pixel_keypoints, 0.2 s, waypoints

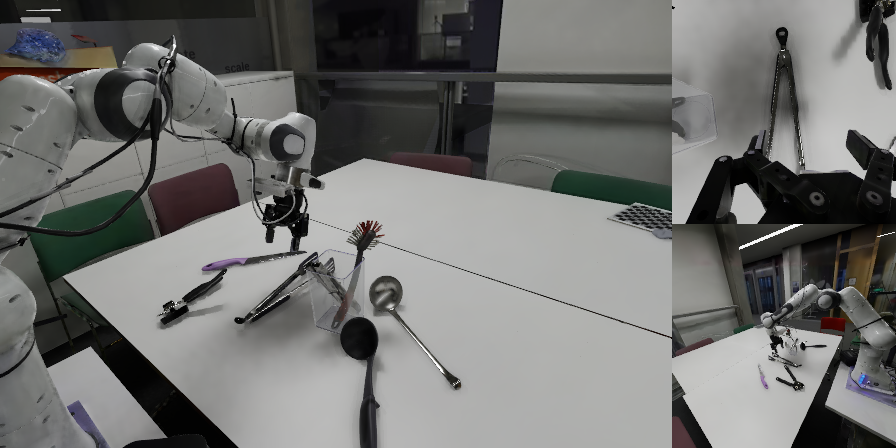R -145 62 1080, -17 98 13, -77 -21 60, 88. Camera 639, -6 -90 -42

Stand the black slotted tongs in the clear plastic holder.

R456483507462556509436541504
